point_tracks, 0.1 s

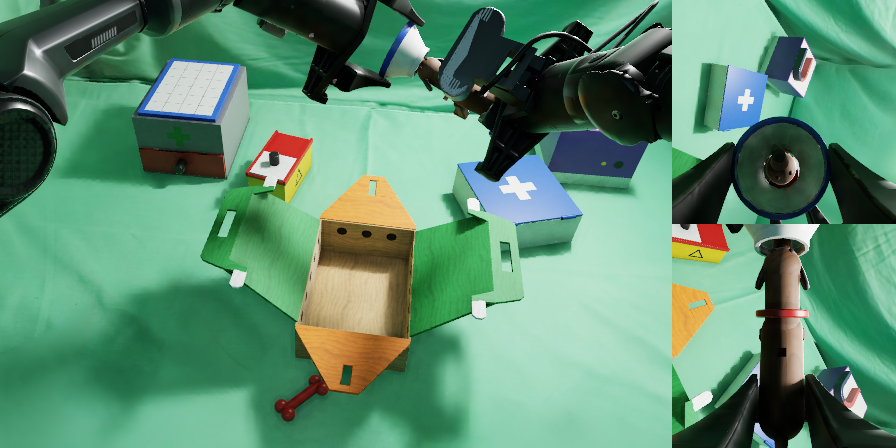R 171 -121 614, -16 -12 98, 53 -85 -2, 30. L 61 -189 633, 72 13 68, 47 -81 -34, 64. Camera 575, 4 -72 -69
0: (562.5, 96.3, 0.496)
1: (487.6, 127.3, 0.614)
2: (513.4, 86.5, 0.613)
10: (308.7, 5.5, 0.551)
11: (412.9, 11.2, 0.619)
12: (373.5, 83.2, 0.648)

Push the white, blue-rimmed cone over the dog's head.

0: (562.4, 96.2, 0.496)
1: (495.4, 115.1, 0.614)
2: (505.7, 98.7, 0.613)
10: (318.9, 11.5, 0.552)
11: (411.4, 34.4, 0.627)
12: (391.0, 71.1, 0.642)
